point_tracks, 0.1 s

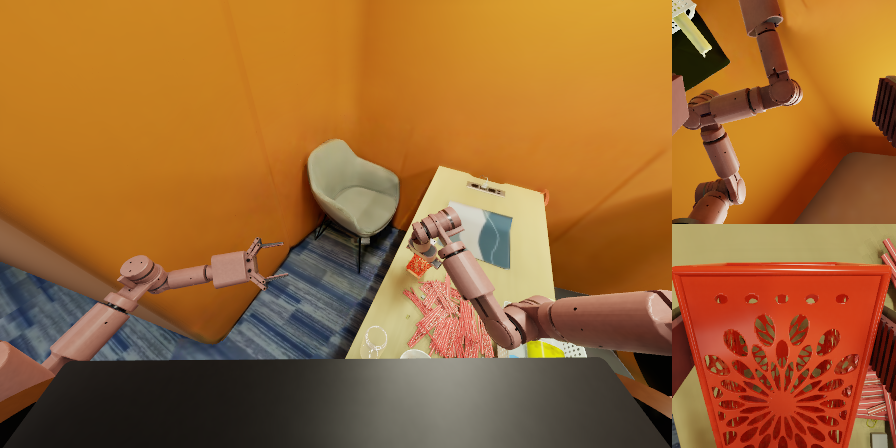R 340 132 830, 38 34 86, 67 54 -51, 67. L -142 98 609, 97 -17 15, -19 -97 14, 81. Base. Camera 794, 0 -69 -73
0: (423.0, 251.0, 0.726)
1: (414.6, 251.4, 0.852)
2: (434.3, 265.4, 0.807)
10: (242.0, 267.0, 0.591)
11: (283.3, 241.2, 0.616)
12: (288.9, 276.7, 0.602)
base: (0.000, 0.000, 0.000)

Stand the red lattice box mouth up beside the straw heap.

0: (425.2, 251.5, 0.730)
1: (417.3, 249.1, 0.855)
2: (436.9, 262.3, 0.815)
10: (242.0, 267.0, 0.591)
11: (283.3, 241.1, 0.616)
12: (288.9, 276.6, 0.602)
